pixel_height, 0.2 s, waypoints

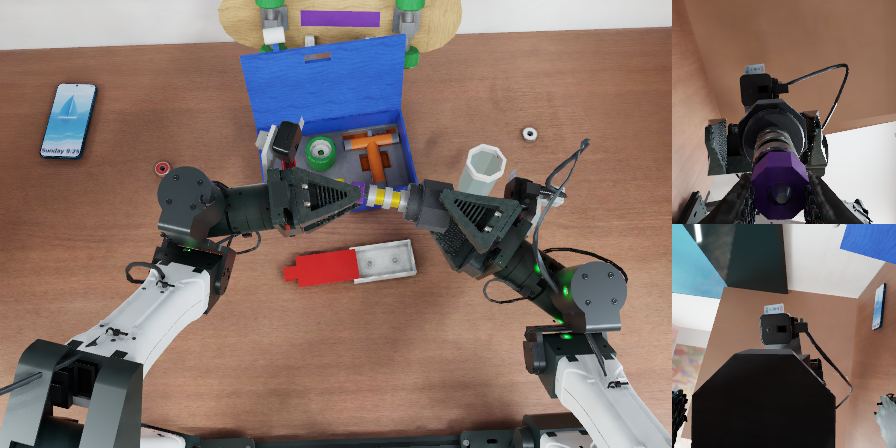R 121 627 264, -81 -12 58, -5 99 14, 90. L 8 612 278, 99 -6 11, -4 -98 -20, 24. Camera 891, -1 93 37, 100 1 0

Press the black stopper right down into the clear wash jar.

R443209271504500499501 L349195279500500500476
